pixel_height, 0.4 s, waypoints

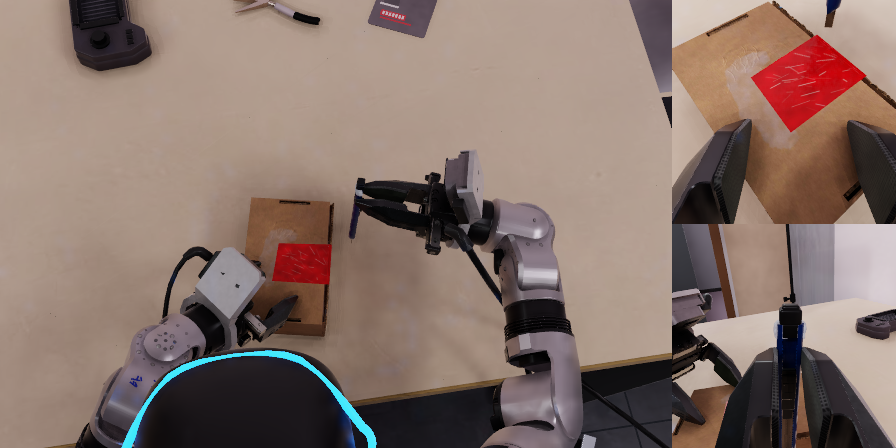R 39 661 312, -98 -15 17, 15 10 98, 13. L -65 750 244, 57 55 61, 74 -1 -68, 56. Camera 815, 1 92 39, 100 -1 0

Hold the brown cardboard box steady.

R380217124494501461487 L270291056496500501501
